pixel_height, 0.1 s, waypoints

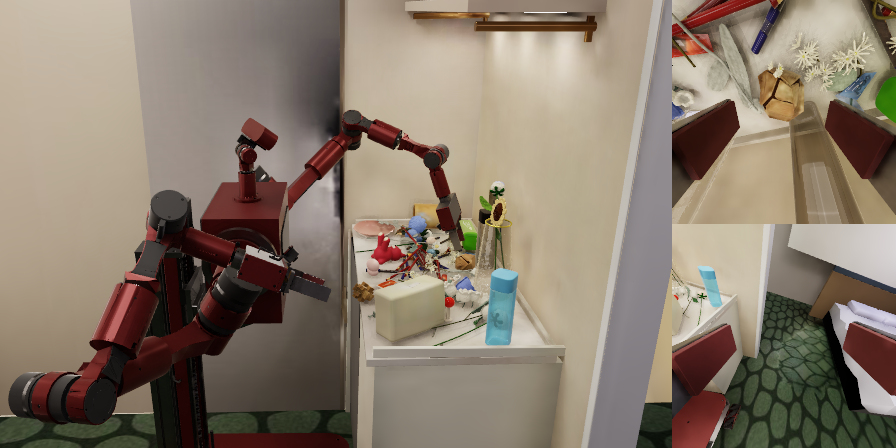R -30 492 1013, 92 38 1, 13 -28 -95, 92. L 404 759 1910, 34 94 -10, 31 0 95, 70. Base. Head 22 38. Camera 856, 0 34 94, 100 0 0

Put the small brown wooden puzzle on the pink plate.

R319288365500500500500 L459243093500505501501 B500500500 E499500
